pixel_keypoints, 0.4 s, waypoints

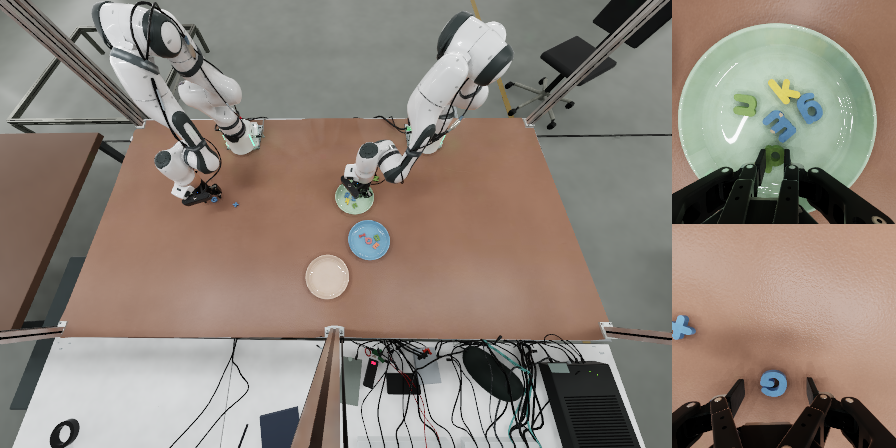R -650 -133 1158, 1 33 95, -94 33 -10, 74. L 129 -159 1148, 1 33 95, -58 -77 27, 24. Camera 1051, -1 -33 -94

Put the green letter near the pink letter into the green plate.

R364445498383460496373465500 L527435489520444495530462485
